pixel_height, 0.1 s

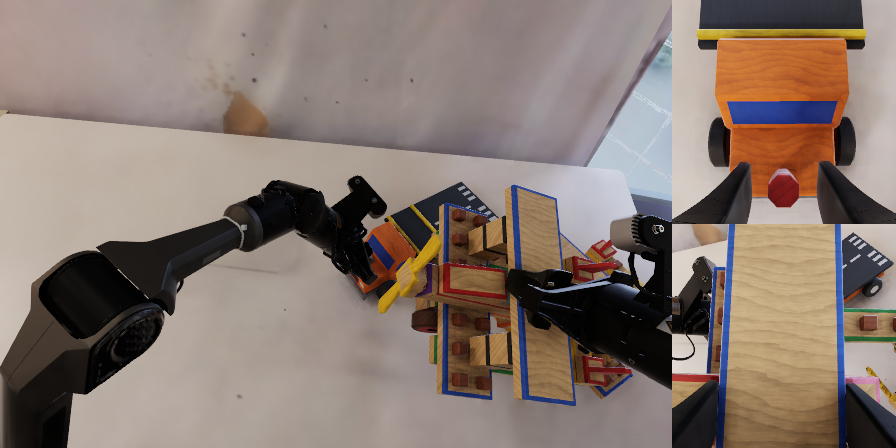R 216 407 230, -29 63 72, 92 40 2, 63. L 41 634 425, 43 87 26, 51 0 -86, 36. Camera 733, 0 79 61, 100 0 0

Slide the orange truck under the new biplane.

R545288326500500500459 L360253100500500500464
